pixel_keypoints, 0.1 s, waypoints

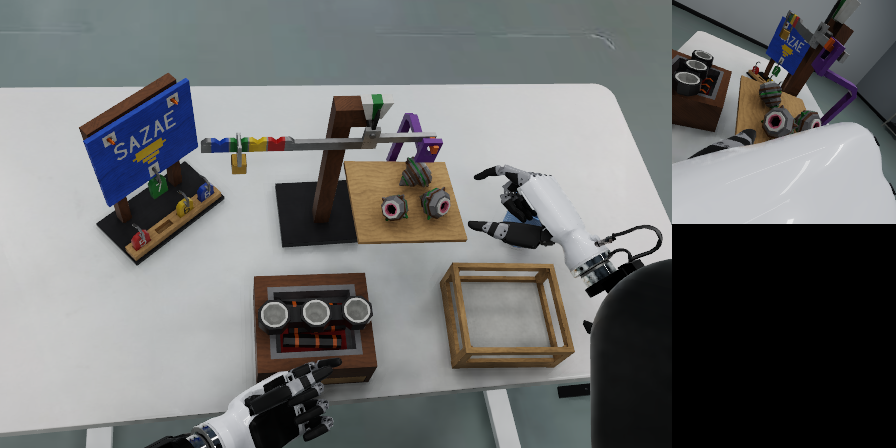R 194 -30 883, -99 -12 12, 13 -99 5, 56, tips -45 112 187, -44 185 202, -49 123 148, -68 130 137, -88 137 128. L -7 170 759, 72 -67 -16, 22 1 97, 39, tips 36 108 189, 38 182 200, 43 125 148, 65 130 140, 85 134 133. Camera 850, 13 -50 -86

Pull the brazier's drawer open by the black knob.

R727482502635511500642425501t500501500i500499500 L442856499496728521477728535t500500500i500500500m500500500
